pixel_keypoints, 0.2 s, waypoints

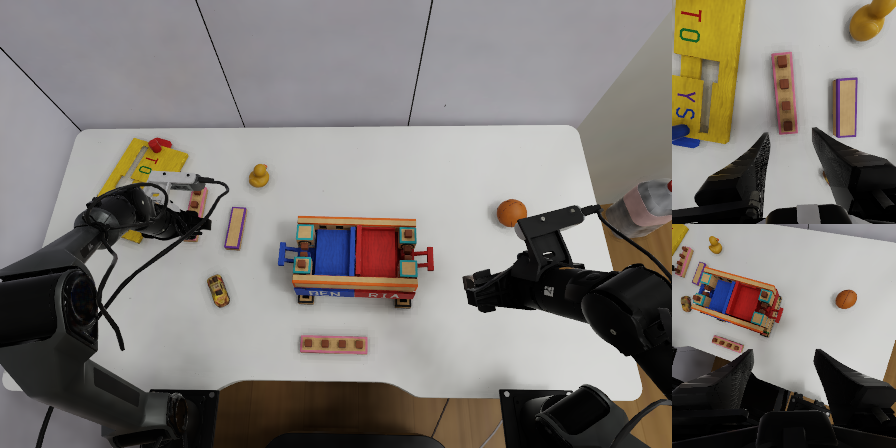R 233 76 629, -21 0 98, 96 -19 21, 82. L -313 8 874, 5 14 99, 100 3 -6, 55. Camera 854, -4 -40 -92

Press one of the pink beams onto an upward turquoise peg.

R716596500628589501687568499 L318495507366509505327507506
